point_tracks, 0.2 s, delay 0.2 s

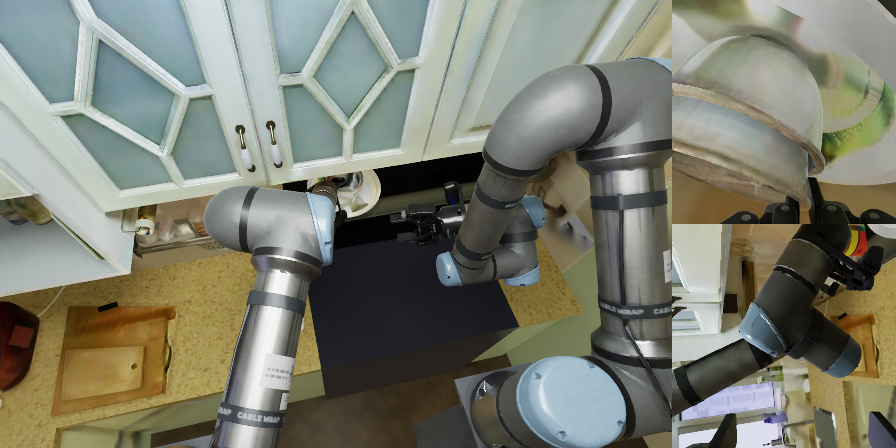R 141 12 911, -95 13 30, 32 53 79, 88. L -28 -142 1230, 4 -40 91, -94 30 17, 11. Camera 1561, 0 -53 -85
0: (444.5, 222.7, 0.875)
1: (389.2, 217.0, 0.868)
2: (397.8, 239.8, 0.953)
10: (325.1, 192.8, 1.120)
11: (323.1, 182.4, 1.232)
12: (331.8, 179.5, 1.227)

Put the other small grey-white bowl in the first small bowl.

0: (444.6, 222.7, 0.875)
1: (389.3, 217.0, 0.868)
2: (397.8, 239.8, 0.953)
10: (324.9, 192.4, 1.121)
11: (319.8, 183.4, 1.235)
12: (334.5, 178.4, 1.226)
